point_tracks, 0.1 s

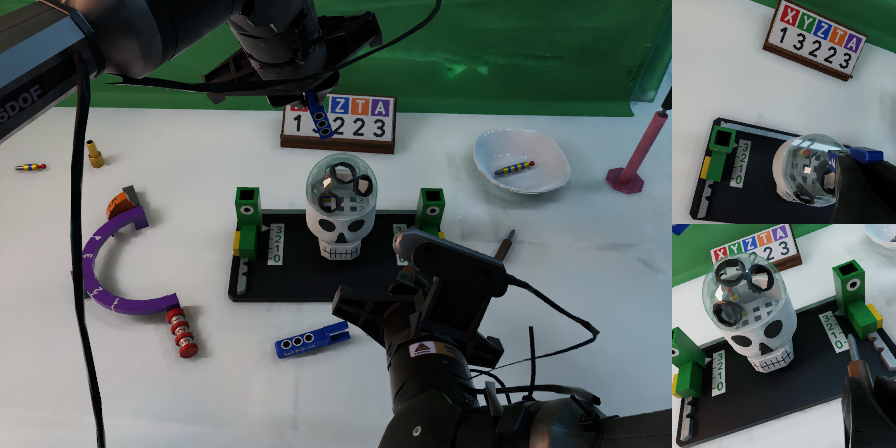R 70 60 534, 3 -36 93, 94 34 10, 10. L -25 -124 516, 12 11 99, 95 -31 -8, 8. Camera 537, 3 -67 -75
0: (425.6, 361.5, 0.422)
1: (395.4, 282.5, 0.532)
2: (424.4, 292.7, 0.535)
10: (279.5, 29.2, 0.398)
11: (322.7, 83.2, 0.515)
12: (294.1, 93.2, 0.517)

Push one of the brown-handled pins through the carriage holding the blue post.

0: (394.9, 351.1, 0.408)
1: (361.5, 268.7, 0.515)
2: (381.0, 275.6, 0.520)
10: (264.0, 35.5, 0.417)
11: (299.3, 95.3, 0.535)
12: (278.9, 100.2, 0.536)
